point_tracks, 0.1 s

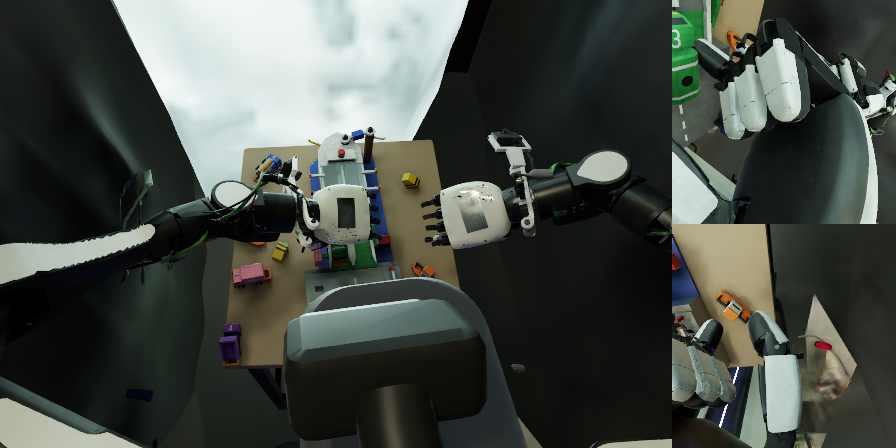R 205 20 732, 0 71 71, 100 -6 6, 26, tips 43 99 66, 46 47 71, 22 75 5, 35 74 -9, 46 75 -28. L 4 24 769, 10 70 70, 99 -14 0, 26, tips 39 -99 72, 39 -47 74, 22 -73 14, 35 -74 -2, 50 -73 -16. Camera 765, 1 -51 -86
0: (472.1, 181.2, 0.647)
1: (443.1, 236.9, 0.731)
2: (469.8, 235.1, 0.733)
3: (0.043, 0.099, 0.066)
4: (0.046, 0.047, 0.071)
5: (0.022, 0.075, 0.005)
6: (0.035, 0.074, -0.009)
7: (0.046, 0.075, -0.028)
10: (331.2, 185.7, 0.685)
11: (351.0, 235.5, 0.769)
12: (325.5, 239.0, 0.769)
13: (0.039, -0.099, 0.072)
14: (0.039, -0.047, 0.074)
15: (0.022, -0.073, 0.014)
16: (0.035, -0.074, -0.002)
17: (0.050, -0.073, -0.016)

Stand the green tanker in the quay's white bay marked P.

0: (472.0, 181.2, 0.647)
1: (441.6, 237.0, 0.730)
2: (471.2, 235.0, 0.734)
4: (0.046, 0.048, 0.071)
10: (331.0, 184.5, 0.682)
11: (344.2, 235.1, 0.767)
12: (333.1, 236.7, 0.767)
13: (0.039, -0.100, 0.072)
